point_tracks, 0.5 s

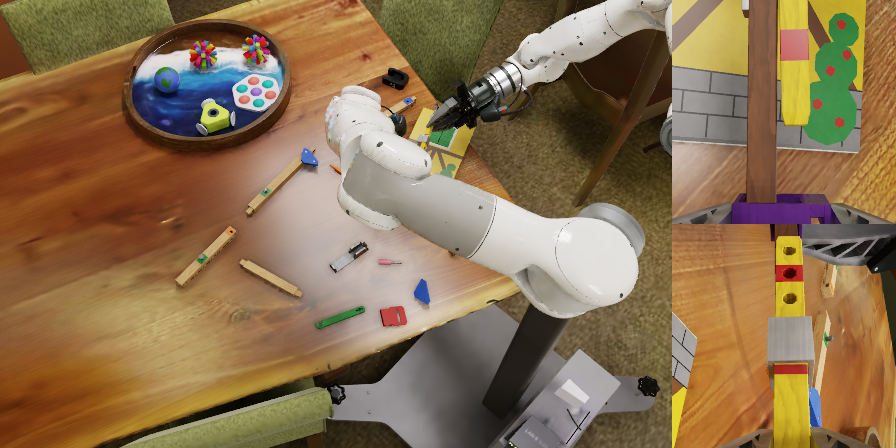R 221 -224 1416, -85 53 4, -36 -52 -77, 12. L 167 -111 1363, 45 25 86, 86 14 -49, 30. Camera 1204, 0 -51 -86
0: (476.5, 98.8, 1.411)
1: (433.5, 131.3, 1.429)
2: (430.2, 122.4, 1.404)
10: (391.1, 154.9, 1.260)
11: (422.0, 174.9, 1.350)
12: (401.1, 172.7, 1.375)

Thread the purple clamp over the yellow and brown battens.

0: (476.5, 98.8, 1.411)
1: (433.0, 129.6, 1.424)
2: (430.9, 124.1, 1.409)
10: (392.7, 152.3, 1.263)
11: (417.1, 171.8, 1.360)
12: (408.8, 171.0, 1.370)
